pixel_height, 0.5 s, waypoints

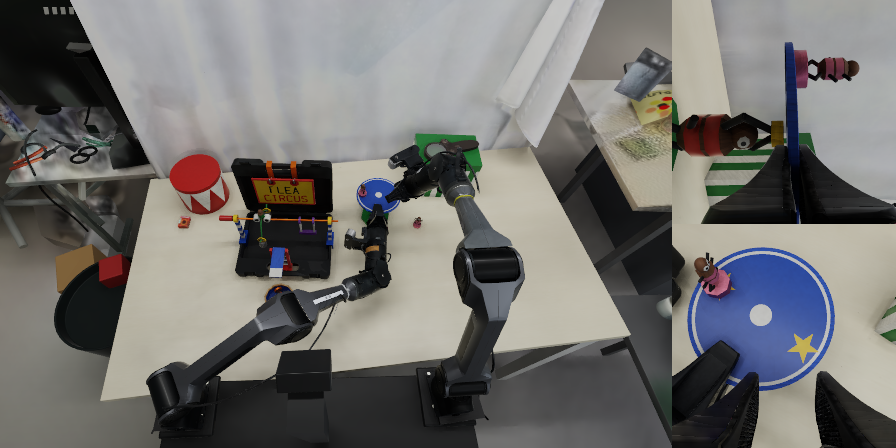R 181 762 599, -26 88 40, 85 0 53, 32. L 120 835 589, 10 0 100, -1 -100 0, 5. Camera 950, 0 84 54, 100 0 0

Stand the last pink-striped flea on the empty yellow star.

R428204139502476501503 L377210115500500500495
